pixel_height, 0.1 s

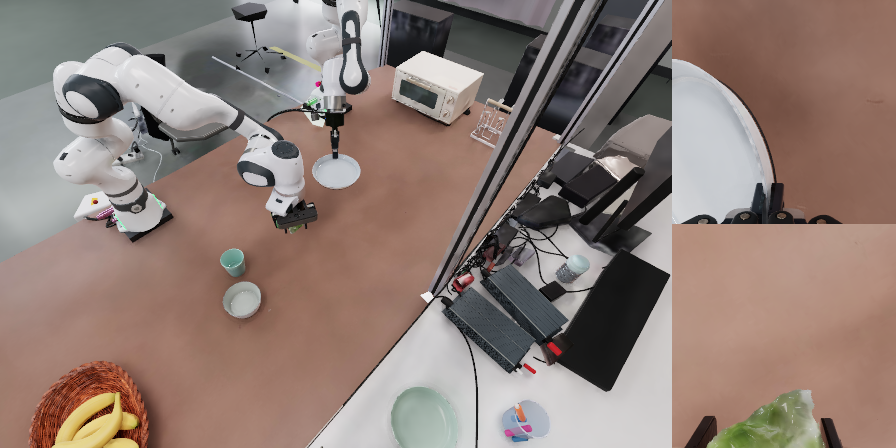R -134 904 691, -1 100 0, -95 -1 -31, 65. L 0 886 1048, 1 84 -54, -3 54 84, 4. Camera 1036, 0 79 62, 100 0 0

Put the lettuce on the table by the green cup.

R291236108500500499460 L340155150500500500496
